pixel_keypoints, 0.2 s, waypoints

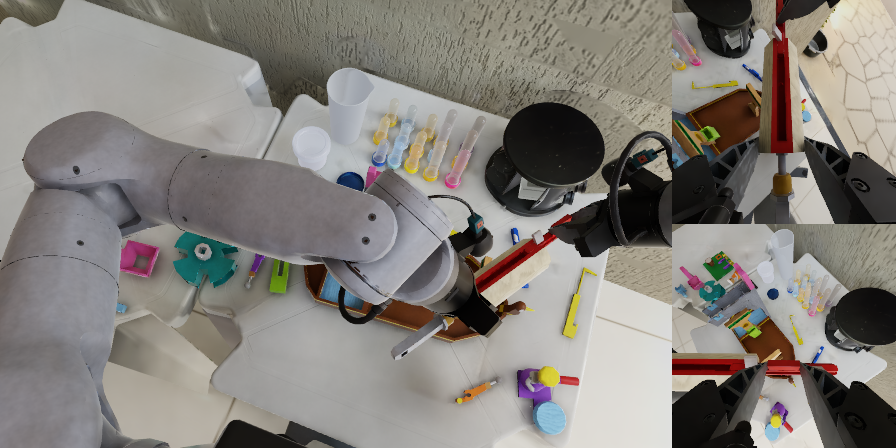R 305 0 619, -33 6 94, 83 -47 31, 34. L 164 104 593, 50 35 80, 56 57 -60, 46. Camera 897, 0 -39 -92

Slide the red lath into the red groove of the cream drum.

R809496493718509503728499486 L597586500633629524621613477
